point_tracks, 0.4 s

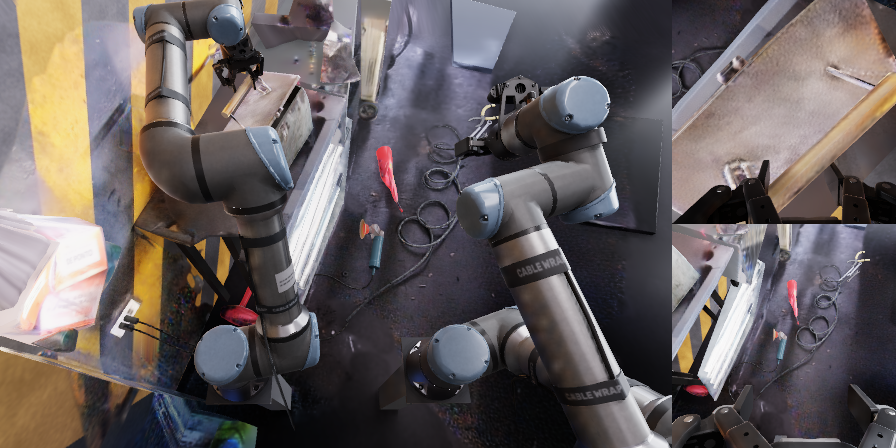R 315 -150 800, -2 3 100, 100 -1 2, 88. L -269 -398 1085, -2 51 86, -90 37 -25, 55. Camera 1900, 1 -50 -87
0: (508.3, 140.5, 0.680)
1: (456.7, 155.1, 0.799)
2: (505.8, 154.6, 0.801)
10: (236.0, 51.5, 0.982)
11: (232.2, 92.4, 1.075)
12: (256.6, 85.3, 1.094)

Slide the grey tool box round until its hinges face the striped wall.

10: (237.0, 53.3, 0.980)
11: (240.3, 92.2, 1.079)
12: (250.7, 88.6, 1.088)
